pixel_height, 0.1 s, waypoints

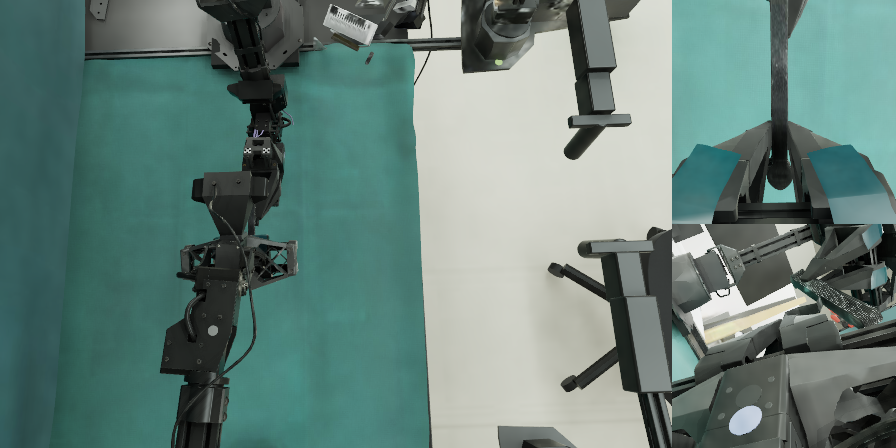R -129 805 202, 2 -33 -94, 1 -94 33, 0. L -131 741 127, -1 94 33, 100 0 4, 7. Camera 984, 0 98 22, 100 1 0

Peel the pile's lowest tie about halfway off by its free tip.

R261219171500500497499 L250251243500500500493
